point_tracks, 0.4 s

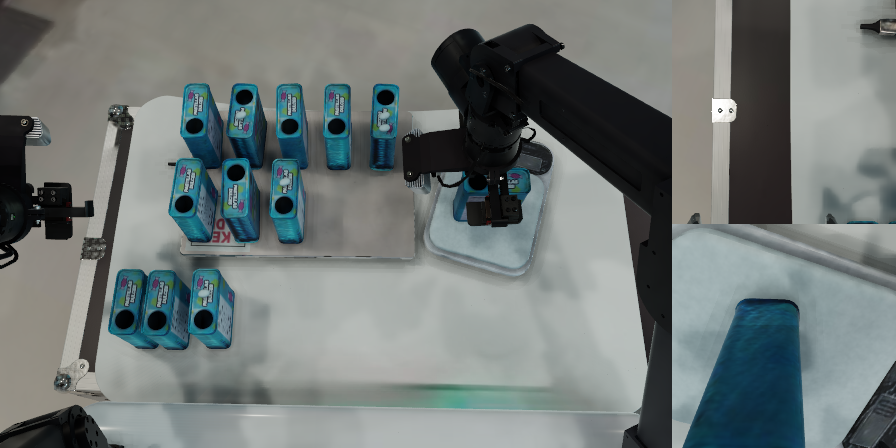R 189 -50 823, 14 37 92, 0 -93 37, 86. L -337 -20 763, 4 -11 99, 100 1 -4, 44. Camera 872, -4 -36 -93
0: (494.4, 137.2, 0.713)
1: (490.3, 223.5, 0.803)
2: (483.3, 146.8, 0.843)
10: (-12.4, 217.6, 0.644)
11: (72.8, 206.9, 0.762)
12: (18.8, 206.6, 0.764)

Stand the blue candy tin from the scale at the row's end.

0: (474.4, 141.5, 0.717)
1: (496.7, 225.2, 0.800)
2: (491.0, 148.5, 0.840)
10: (-12.2, 217.5, 0.644)
11: (72.5, 206.8, 0.762)
12: (19.4, 206.6, 0.764)
